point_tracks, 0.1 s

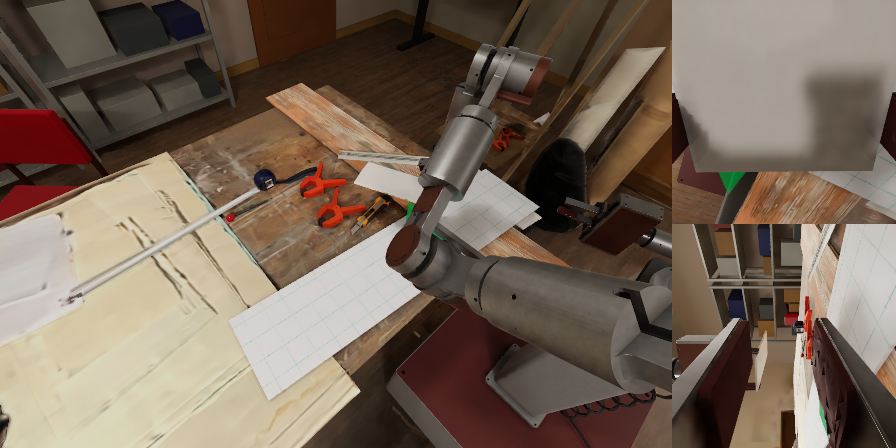R 593 -45 811, -84 -43 33, 0 61 79, 26. L 235 -74 748, 0 61 79, 43 -71 55, 83. Camera 725, 0 -61 -79
0: (620.2, 227.0, 0.771)
1: (572.3, 200.7, 0.793)
2: (562.0, 212.3, 0.829)
10: (449.5, 152.4, 0.653)
11: (440.6, 178.9, 0.776)
12: (429.3, 207.4, 0.719)

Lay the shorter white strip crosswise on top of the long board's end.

0: (620.2, 227.0, 0.771)
1: (572.3, 200.6, 0.793)
2: (562.0, 212.3, 0.829)
10: (460.0, 148.9, 0.642)
11: (448.0, 178.3, 0.761)
12: (439.5, 202.2, 0.714)
